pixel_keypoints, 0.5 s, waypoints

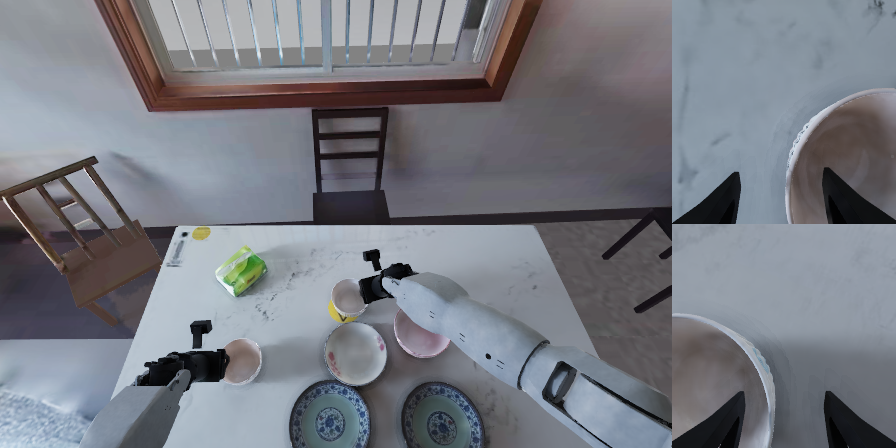R 100 196 983, -26 30 92, 93 -18 32, 51. L -306 354 856, 14 24 96, 99 -8 -13, 51. Base. Camera 941, 0 -63 -78

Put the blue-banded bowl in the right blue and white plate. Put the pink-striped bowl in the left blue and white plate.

R548592504521604502544594505 L359719507399705505371707507 B500500500
